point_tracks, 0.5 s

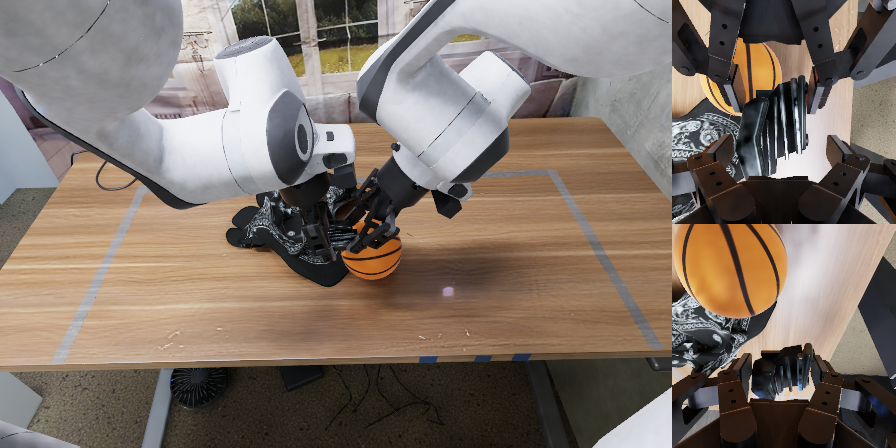R 31 12 698, -54 60 58, 5 72 -70, 54. L -14 21 696, 27 66 70, 7 72 -70, 83. Camera 678, -3 -70 -72
0: (400.5, 183.6, 0.629)
1: (352.8, 215.9, 0.724)
2: (356.4, 248.3, 0.673)
10: (304.2, 183.6, 0.612)
11: (329.3, 260.7, 0.660)
12: (326.1, 214.5, 0.732)

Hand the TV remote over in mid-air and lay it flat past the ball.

0: (398.6, 183.5, 0.627)
1: (351.9, 224.5, 0.708)
2: (353.6, 239.4, 0.684)
10: (304.4, 180.8, 0.613)
11: (329.5, 258.3, 0.661)
12: (326.2, 211.9, 0.733)
